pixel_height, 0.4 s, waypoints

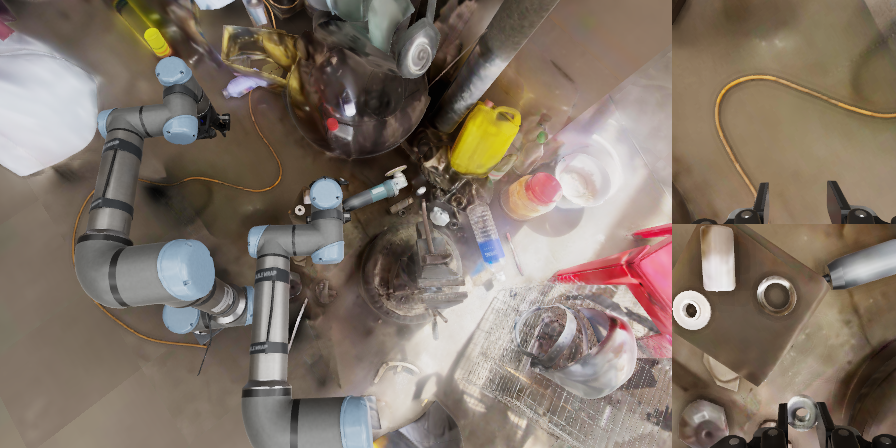R -22 1069 255, 1 100 0, 99 -1 10, 23. L -387 1021 546, 0 100 1, -99 0 -11, 43. Camera 1352, 0 97 23, 100 0 0

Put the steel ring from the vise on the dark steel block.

R314218233500500500477 L202125332500500500499
